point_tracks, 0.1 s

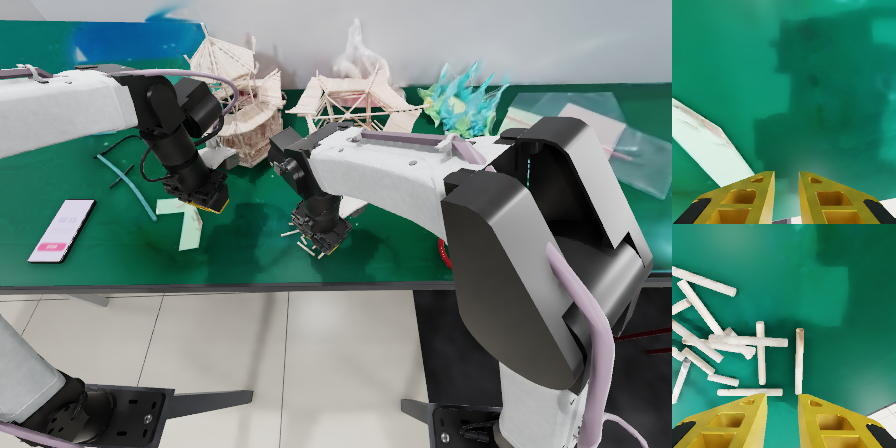R -28 32 544, -4 47 88, 72 62 -30, 15. L -246 -36 551, 1 53 85, 95 25 -17, 11. Camera 528, -3 -50 -86
0: (321.6, 208.4, 0.438)
1: (315.6, 234.7, 0.549)
2: (328.0, 245.9, 0.539)
10: (183.8, 162.9, 0.449)
11: (219.7, 207.9, 0.548)
12: (205.9, 204.1, 0.553)

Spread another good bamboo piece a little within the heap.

0: (333.4, 197.7, 0.406)
1: (323.5, 226.4, 0.517)
2: (336.5, 238.0, 0.508)
10: (199.2, 165.7, 0.441)
11: (234.2, 208.4, 0.543)
12: (219.4, 207.0, 0.546)
